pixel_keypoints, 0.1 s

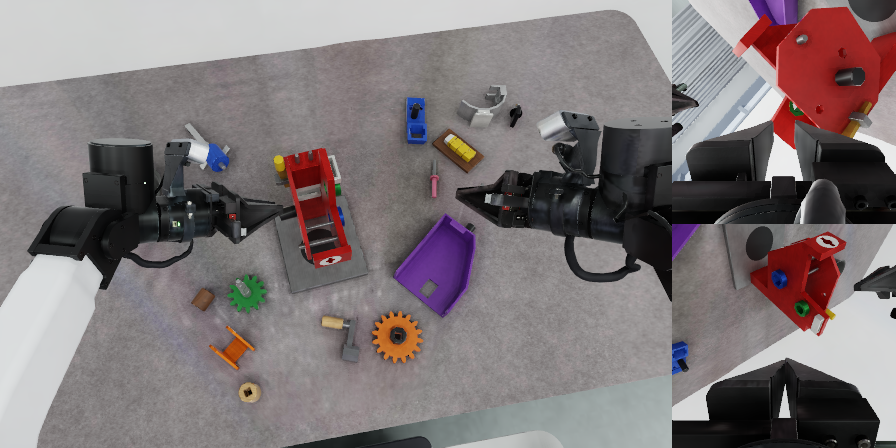R 155 -35 525, -70 -16 70, -71 0 -71, 0. L -86 -21 572, 83 -10 54, -55 -27 79, 17. Camera 748, 0 -39 -92

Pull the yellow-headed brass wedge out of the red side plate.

R757510483654474493645476495 L334482515423461510435478505
